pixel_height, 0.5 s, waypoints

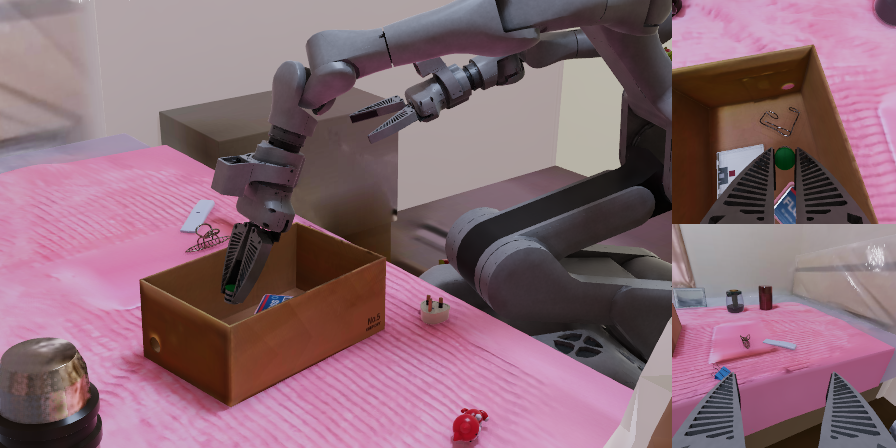R 58 671 2144, -90 37 -24, -27 -3 96, 119. L -160 738 1509, -33 92 -21, -56 0 83, 26. Camera 833, 0 38 92, 100 0 0

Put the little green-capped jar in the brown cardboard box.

L235311056499500499474
